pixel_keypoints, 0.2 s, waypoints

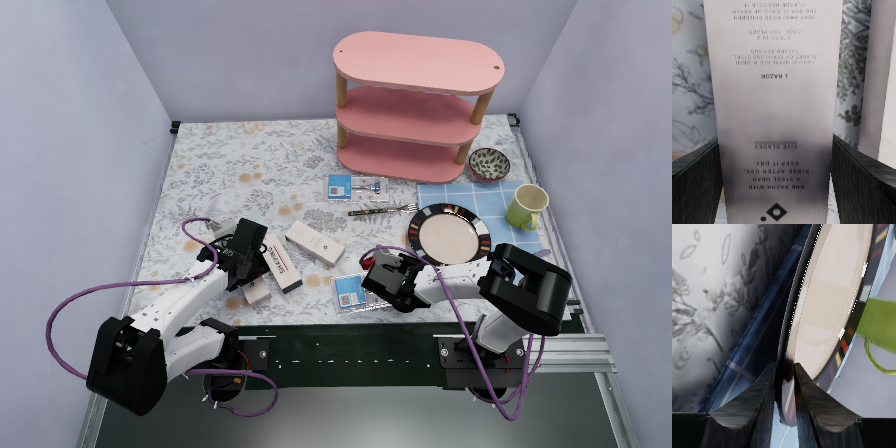R 245 105 985, 34 -41 85, 27 -82 -51, 10. L -229 128 982, -22 4 98, 86 -46 21, 58. Camera 943, -2 -50 -87

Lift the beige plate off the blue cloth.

R587600483593560477596551480 L411586502427567504394594498
